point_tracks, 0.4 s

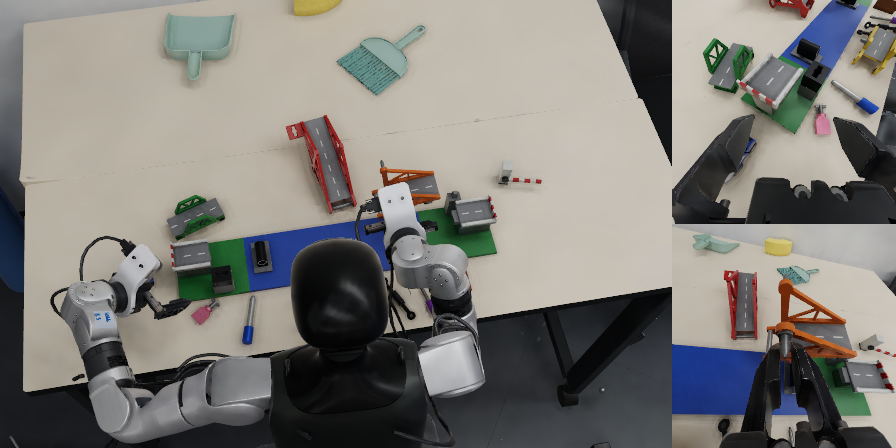R 93 -32 1395, -13 -54 83, 96 -26 -2, 9. L -272 99 1394, 62 -12 77, 64 64 -42, 85. Camera 1332, 0 -49 -87
0: (406.2, 245.3, 1.295)
1: (383.5, 207.4, 1.396)
2: (400.3, 202.8, 1.395)
10: (112.9, 296.9, 1.301)
11: (190.5, 304.6, 1.372)
12: (155.3, 262.4, 1.415)

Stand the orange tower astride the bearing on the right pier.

0: (435.2, 267.4, 1.305)
1: (409.3, 224.7, 1.400)
2: (420.8, 222.2, 1.401)
